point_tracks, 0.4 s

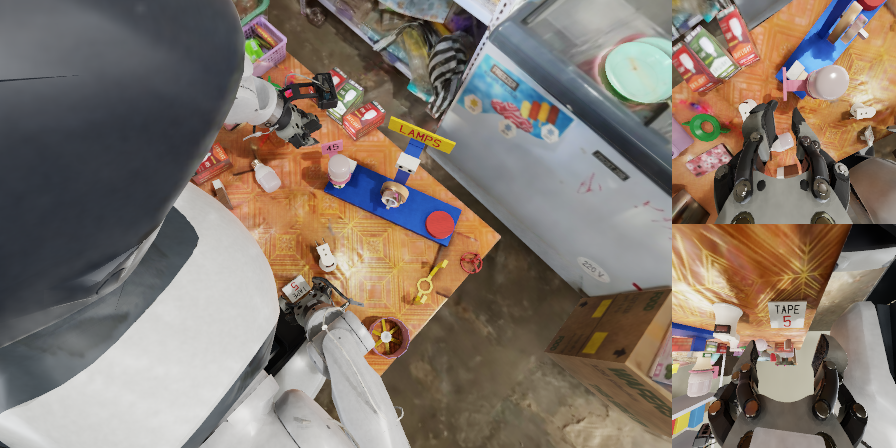R -83 161 846, -36 -19 91, -78 60 -18, 79. L -53 -195 814, 50 13 86, 25 92 -29, 17. Camera 925, 1 -28 -96
0: (316.5, 314.3, 0.736)
1: (317.1, 279.3, 0.855)
2: (283.2, 306.3, 0.837)
10: (278.6, 116.6, 0.712)
11: (314.4, 144.3, 0.809)
12: (310.5, 130.2, 0.820)

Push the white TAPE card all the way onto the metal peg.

0: (316.2, 315.5, 0.738)
1: (317.2, 280.7, 0.857)
2: (282.9, 307.6, 0.838)
10: (277.5, 116.6, 0.710)
11: (313.4, 144.8, 0.808)
12: (309.5, 130.1, 0.819)
